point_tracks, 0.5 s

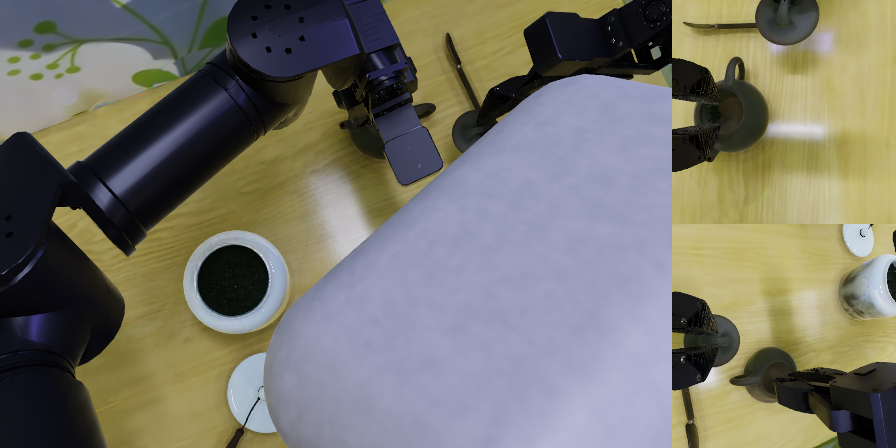R 180 -116 796, -51 26 82, -24 -96 16, 9. L 57 -141 844, 13 10 99, -91 41 7, 19. Camera 879, 0 -16 -99
0: (566.9, 82.5, 0.698)
1: (490.1, 137.7, 0.793)
2: (483.6, 115.1, 0.798)
10: (374.4, 83.3, 0.726)
11: (367.0, 119.2, 0.846)
12: (395.2, 106.3, 0.843)

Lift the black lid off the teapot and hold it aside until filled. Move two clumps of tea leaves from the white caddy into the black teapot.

0: (567.0, 82.5, 0.698)
1: (489.2, 134.2, 0.794)
2: (484.7, 118.5, 0.797)
10: (376.0, 85.1, 0.727)
11: (370.0, 120.0, 0.847)
12: (394.7, 108.9, 0.845)
